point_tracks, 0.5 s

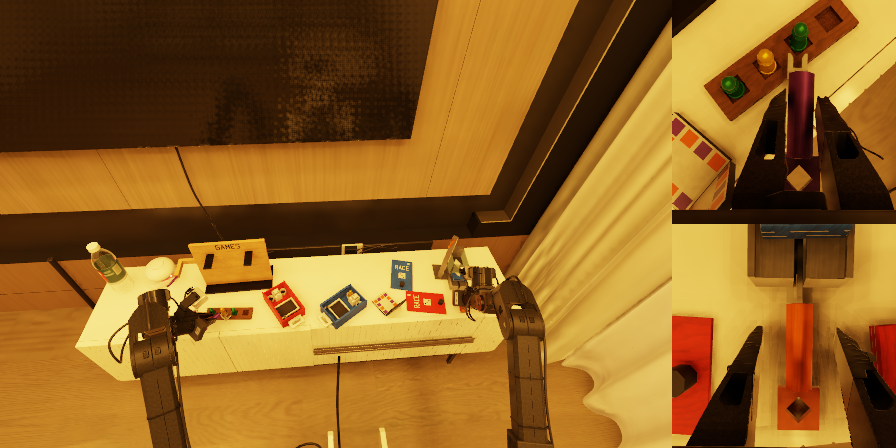R 430 249 1097, 2 14 99, 100 4 -3, 40. L -377 286 969, 44 10 89, 78 45 -44, 16. Camera 965, 1 -71 -71
0: (476.2, 300.1, 0.978)
1: (452.9, 296.3, 1.098)
2: (470.5, 297.2, 1.096)
10: (175.9, 325.7, 0.862)
11: (214.7, 322.0, 0.961)
12: (207.5, 315.2, 0.976)

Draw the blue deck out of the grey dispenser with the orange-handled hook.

0: (480.6, 287.4, 0.951)
1: (453.0, 280.8, 1.072)
2: (477.6, 282.0, 1.070)
10: (184.0, 319.2, 0.874)
11: (220.0, 314.7, 0.977)
12: (216.0, 310.9, 0.985)
